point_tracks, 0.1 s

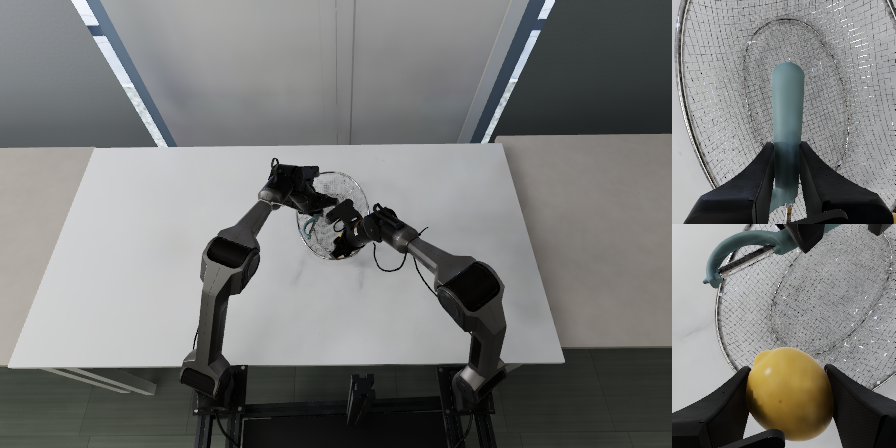R 27 46 1073, -32 22 92, 71 -59 39, 54. L -55 -35 1138, 27 35 90, 95 3 -30, 19. Camera 1058, -1 -51 -86
0: (362.7, 232.1, 0.963)
1: (336.1, 249.5, 1.059)
2: (355.2, 232.9, 1.088)
10: (302.6, 194.3, 1.031)
11: (323.5, 211.9, 1.132)
12: (310.6, 211.5, 1.144)

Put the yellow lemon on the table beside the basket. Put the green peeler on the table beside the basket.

0: (365.5, 239.0, 0.930)
1: (341.5, 249.9, 1.033)
2: (350.2, 241.9, 1.047)
10: (290.0, 195.9, 0.997)
11: (310.6, 212.9, 1.101)
12: (303.9, 213.6, 1.107)
